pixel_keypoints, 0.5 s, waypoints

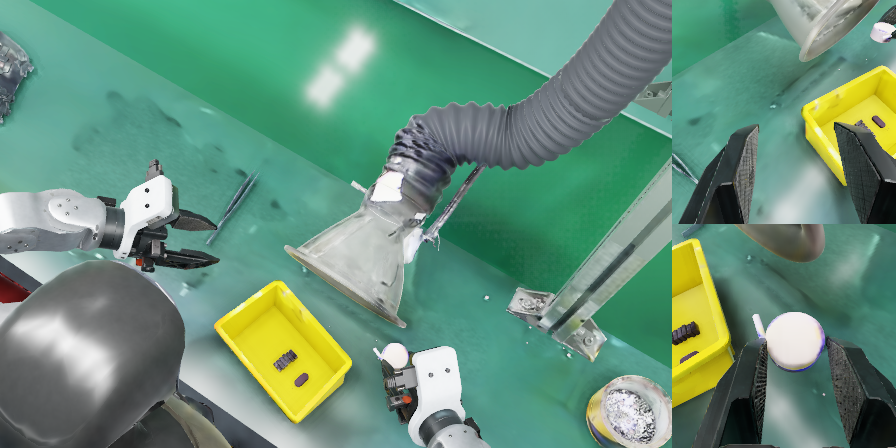R 76 169 902, -33 -51 79, 94 -18 28, 31. L -152 22 892, 86 15 49, 14 85 -51, 42. Camera 964, 0 -43 -90

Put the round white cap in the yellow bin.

R570854448496747435529730442 L276504500377563499374492501
